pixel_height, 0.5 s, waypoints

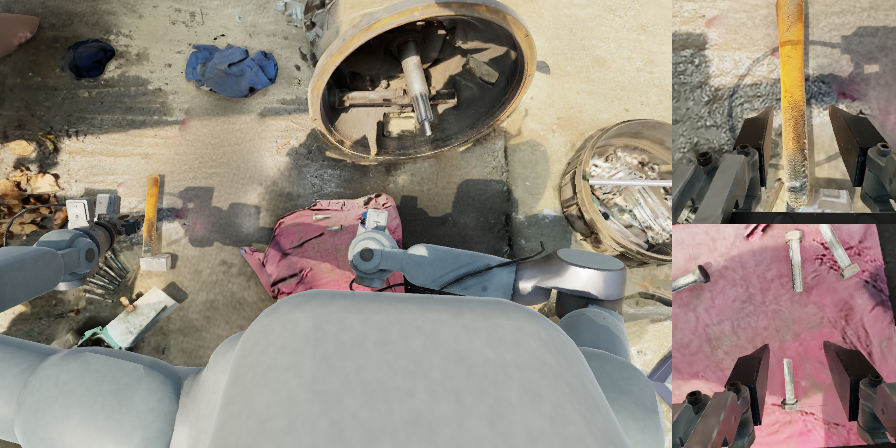R 81 1124 191, 4 98 19, 99 -1 -16, 38. L -491 1067 264, 0 89 46, 100 0 2, 37. Camera 1187, 0 97 22, 100 0 0

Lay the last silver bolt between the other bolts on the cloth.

R363272071492503501501 L135217121500500500501
